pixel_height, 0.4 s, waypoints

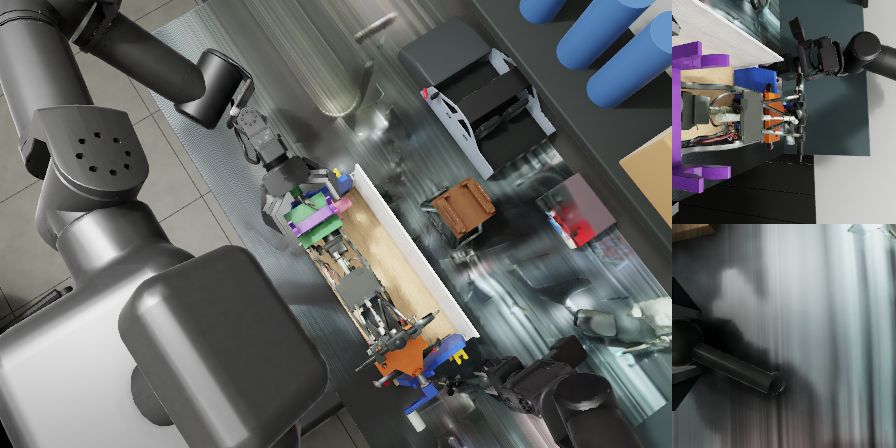R 307 1003 -126, -16 99 -6, 51 3 -86, 35. L -36 836 164, 54 28 -79, -83 3 -55, 107. Camera 1026, 0 98 19, 100 0 0

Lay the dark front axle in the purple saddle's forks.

R494382071501495498465 L301200204
